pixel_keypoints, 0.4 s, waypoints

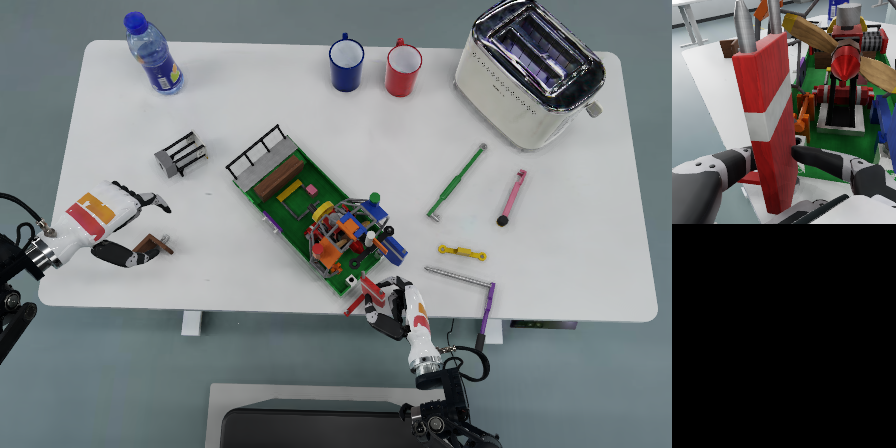R 60 123 949, -83 -38 40, 53 -77 35, 9, tips -8 116 202, -9 150 204, -16 119 145, -37 123 145, -55 128 144. L -290 10 832, 55 28 79, 39 -92 5, 64, tips -16 103 186, -13 192 188, 1 134 131, 21 141 129, 39 150 128. Camera 1023, 0 -29 -96

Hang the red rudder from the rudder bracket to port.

R583641504524601506529588503t500499500i500500500m500500500 L251475500331471500309547500t500501500i500499500
